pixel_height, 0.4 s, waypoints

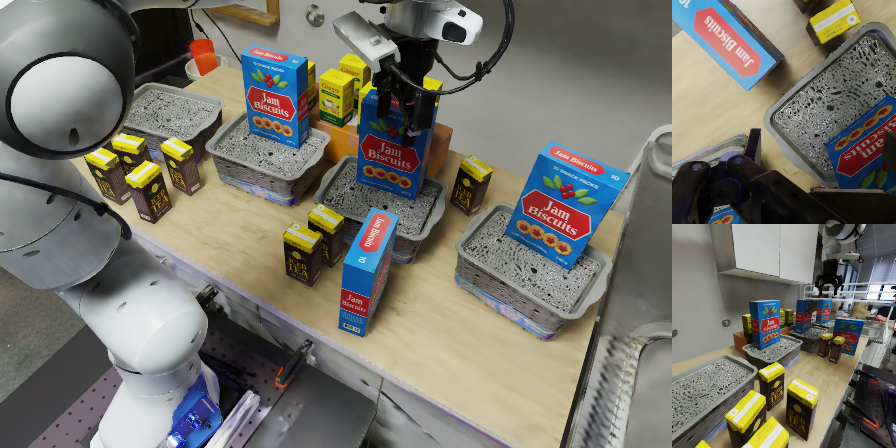R 106 469 643, -7 99 -8, -37 5 93, 88. Camera 790, 2 73 68, 100 -2 0

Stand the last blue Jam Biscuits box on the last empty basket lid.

R381185282501437505500
